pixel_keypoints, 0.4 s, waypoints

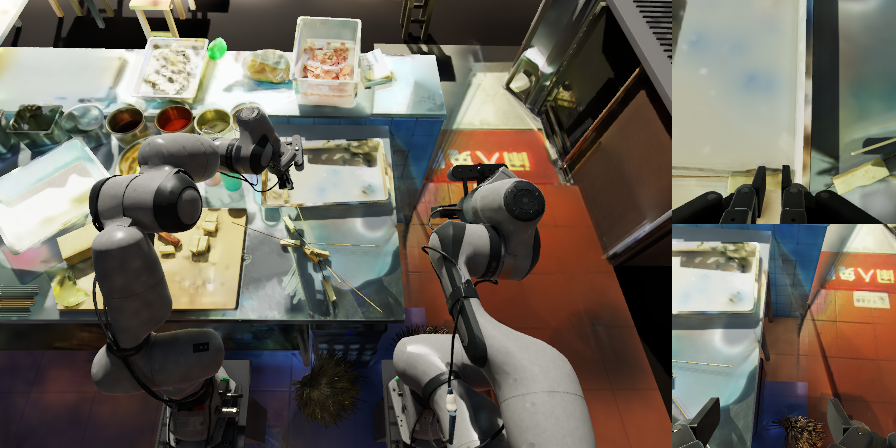R 299 -28 1018, -2 2 100, 100 -4 2, 89. L -158 -133 1405, 23 47 86, 11 86 -50, 17. Camera 1255, 3 -50 -86

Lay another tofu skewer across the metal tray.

L441419486450460485453450481
